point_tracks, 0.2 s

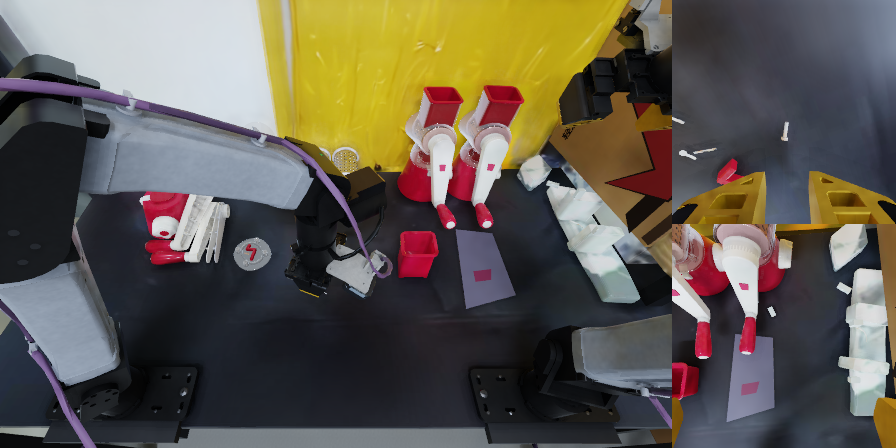R 360 -138 407, 1 23 97, 100 3 -2, 93. L -31 100 541, -2 63 77, -36 71 -60, 17. Camera 526, 1 -63 -78
0: (715.0, 49.5, 0.290)
1: (563.9, 119.0, 0.408)
2: (650.0, 121.4, 0.406)
10: (316.8, 240.2, 0.449)
11: (314.2, 289.3, 0.530)
12: (322.6, 271.9, 0.552)

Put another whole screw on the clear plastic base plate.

0: (715.1, 49.4, 0.290)
1: (563.9, 118.9, 0.408)
2: (650.0, 121.4, 0.406)
10: (323.8, 245.4, 0.453)
11: (319.7, 292.5, 0.536)
12: (329.6, 275.5, 0.557)
